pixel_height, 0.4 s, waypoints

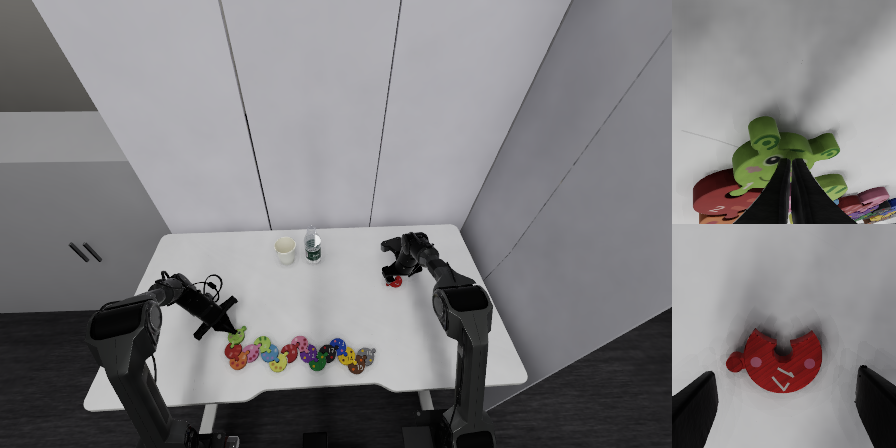R 224 836 552, -4 99 15, 93 -1 36, 76. L -302 854 369, 52 84 -16, 65 -27 71, 0. Camera 880, 1 72 69, 100 -1 0

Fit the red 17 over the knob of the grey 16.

R394280014495498499501 L232331023501500502500
